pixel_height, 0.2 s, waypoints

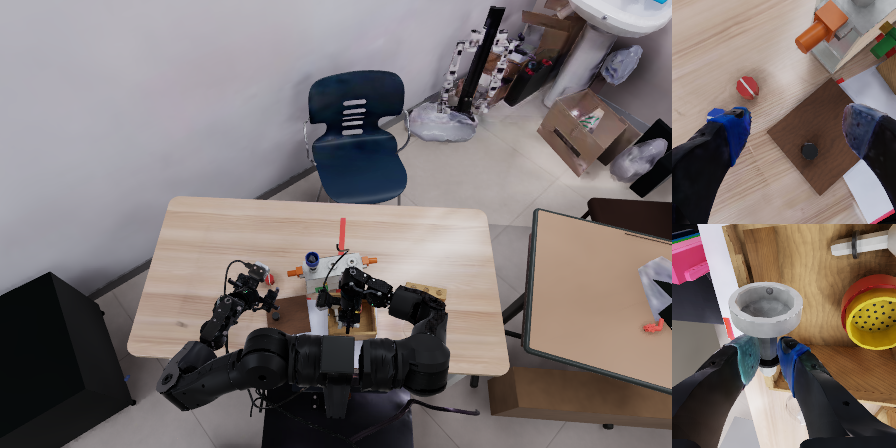R 47 1215 363, -2 96 -29, 11 29 95, 12. L -193 1142 455, 34 71 61, 87 0 -49, 59. Camera 1324, 1 86 50, 100 -1 0

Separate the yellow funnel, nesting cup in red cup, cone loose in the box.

R343322101494491490488 L268285182500500500499
